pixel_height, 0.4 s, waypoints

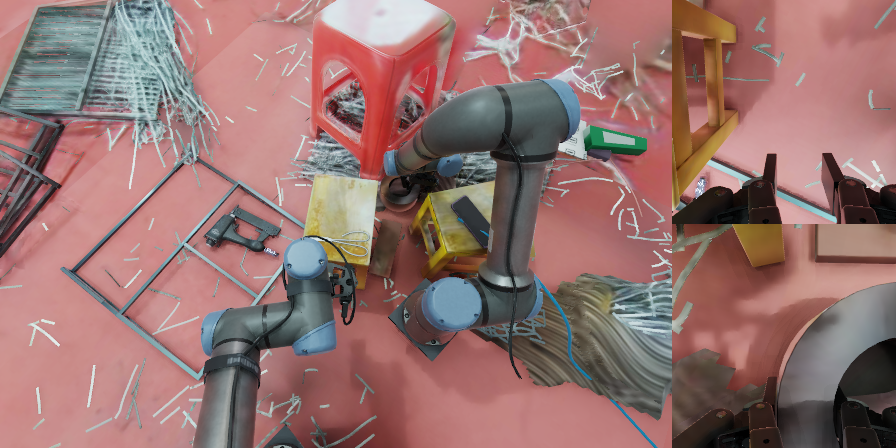R 290 1156 617, -7 96 -28, -97 0 25, 34. L -53 889 186, 1 100 0, -11 0 -99, 32. Camera 1208, 0 92 40, 100 0 0

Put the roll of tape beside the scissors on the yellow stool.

R429176190488516506466 L315295319500500500499
